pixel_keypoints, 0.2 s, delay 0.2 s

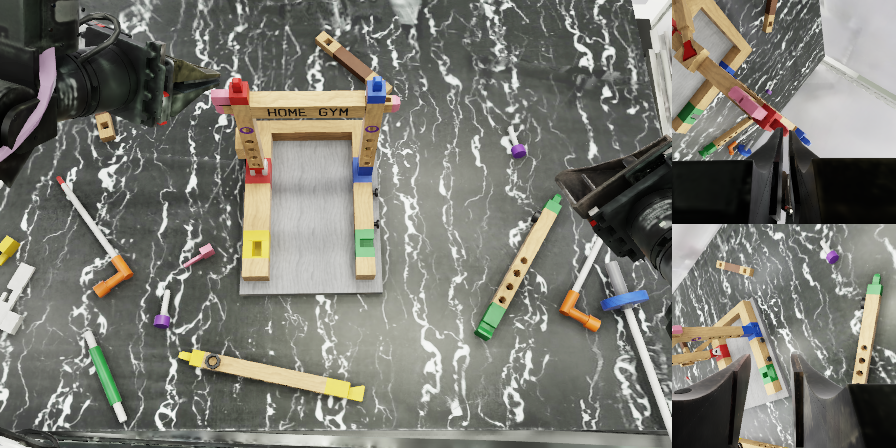R 257 -40 615, -7 -59 80, 70 54 46, 31. L -139 -156 612, 40 -36 84, 23 -85 -47, 0. Camera 803, 2 -34 -94

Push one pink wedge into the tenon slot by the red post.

R799552500733424502756462498 L290321528372275522370302522
